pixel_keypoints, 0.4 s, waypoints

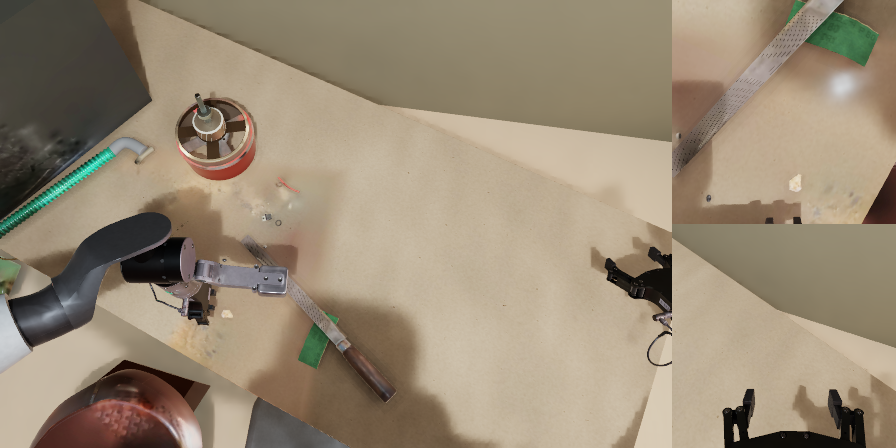R 481 61 859, -22 -56 80, 97 -23 10, 71. L -220 130 921, 4 34 94, -3 94 -34, 19. Camera 961, 0 -34 -94

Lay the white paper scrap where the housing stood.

L363602496378646494383608497
